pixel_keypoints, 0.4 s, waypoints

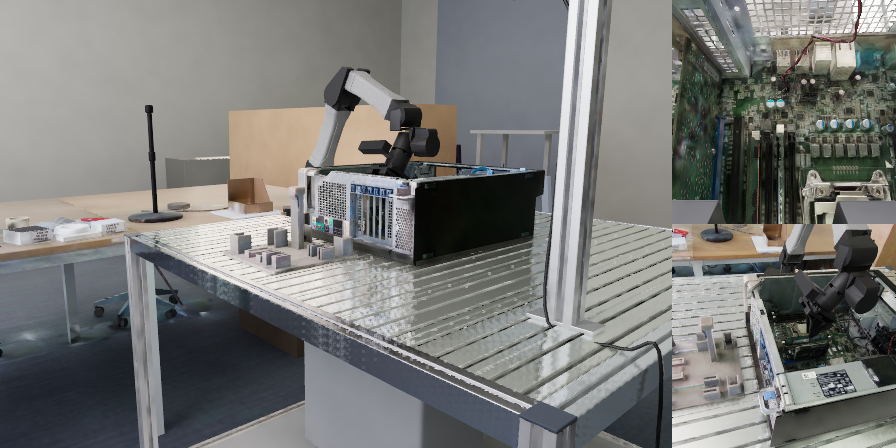R 138 -35 1368, -42 88 -21, -61 -10 79, 18. Camera 283, 0 -98 -18

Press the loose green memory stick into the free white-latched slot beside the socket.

R569425497555486496545484496
